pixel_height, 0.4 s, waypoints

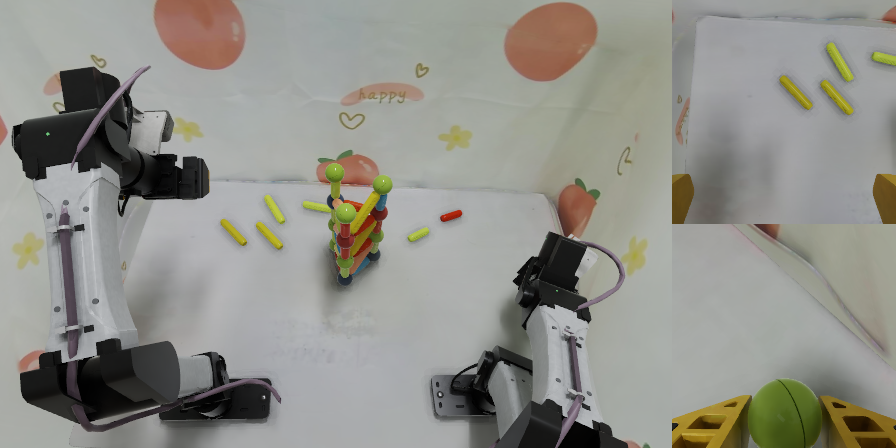R 403 752 323, 48 76 45, 68 1 -74, 33. L -277 523 397, 1 89 46, 100 -2 1, 90. Camera 829, -1 85 52, 100 1 0

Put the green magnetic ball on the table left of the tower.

R521271091511472500495 L186192295498506486482
